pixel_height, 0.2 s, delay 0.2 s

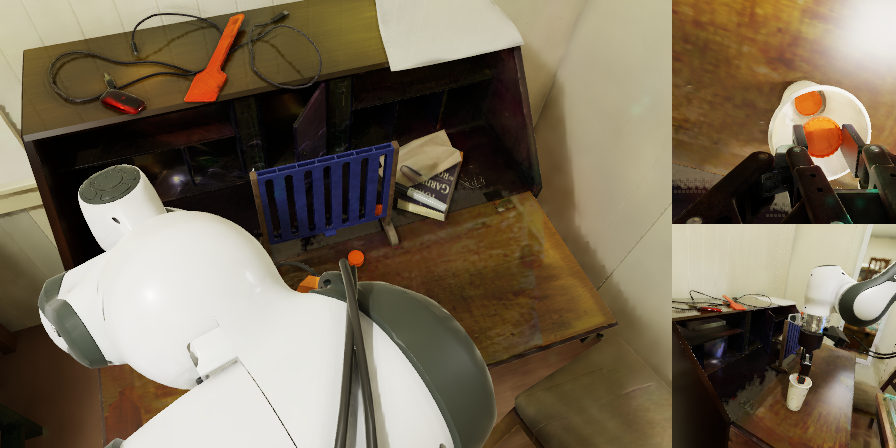R -255 788 374, 0 100 -1, -82 0 -58, 30. Camera 908, 0 81 59, 100 0 0

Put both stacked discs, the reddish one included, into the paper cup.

R209292158504508503557
